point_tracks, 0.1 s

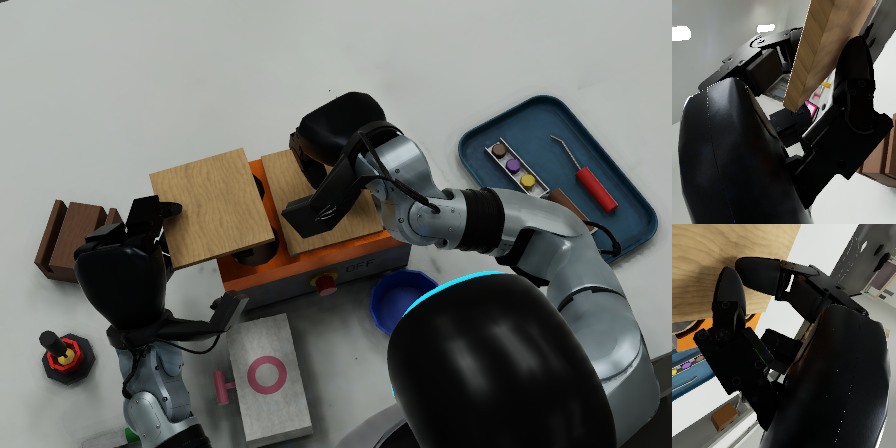R -8 -44 920, 2 43 90, -72 -62 31, 0, tips 14 85 126, 15 87 126, -36 41 63. L -173 -10 877, 19 -67 72, 11 74 66, 7, tips 6 -82 126, 7 -91 126, -41 -45 60. Camera 950, 0 -43 -90
0: (325.6, 126.2, 0.811)
1: (335.3, 189.8, 0.916)
2: (322.3, 178.8, 0.923)
3: (0.014, 0.085, 0.126)
4: (0.015, 0.087, 0.126)
5: (-0.036, 0.041, 0.063)
10: (129.2, 299.0, 0.791)
11: (174.3, 224.2, 0.886)
12: (168.1, 205.3, 0.868)
13: (0.006, -0.082, 0.126)
14: (0.007, -0.091, 0.126)
15: (-0.041, -0.045, 0.060)

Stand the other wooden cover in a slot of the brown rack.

0: (325.7, 126.0, 0.811)
1: (335.3, 189.7, 0.916)
2: (322.3, 178.6, 0.922)
10: (103.2, 292.9, 0.780)
11: (150.1, 224.2, 0.880)
12: (141.1, 209.3, 0.869)
14: (0.006, -0.092, 0.126)
